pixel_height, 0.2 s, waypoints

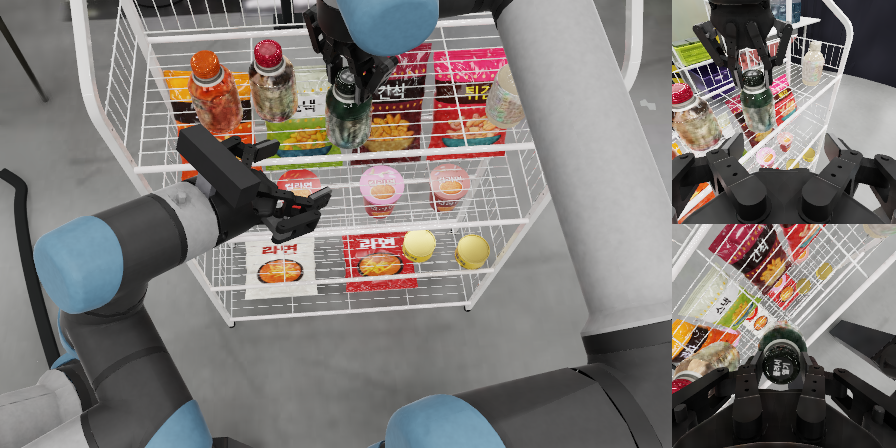R 16 583 479, 0 100 0, 72 0 -69, 39. L -46 580 341, 63 47 62, 70 0 -72, 85. Camera 1238, 0 91 42, 100 0 0

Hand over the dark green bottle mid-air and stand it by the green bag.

R349066684500500500461 L299171658
